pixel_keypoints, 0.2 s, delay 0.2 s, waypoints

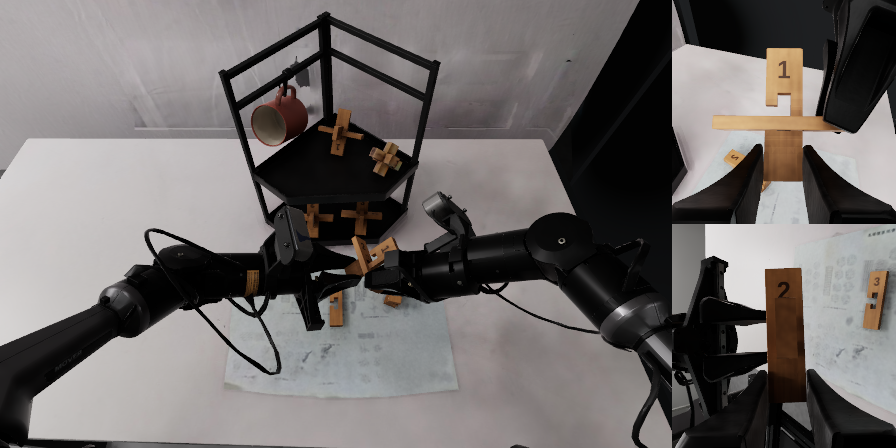R 62 80 521, -76 21 61, 64 34 68, 24. L 18 69 552, 91 3 41, 25 76 -60, 24. Camera 715, -1 -57 -82

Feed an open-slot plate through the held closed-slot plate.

R627569502537583508550591493 L432575499516586504510556494
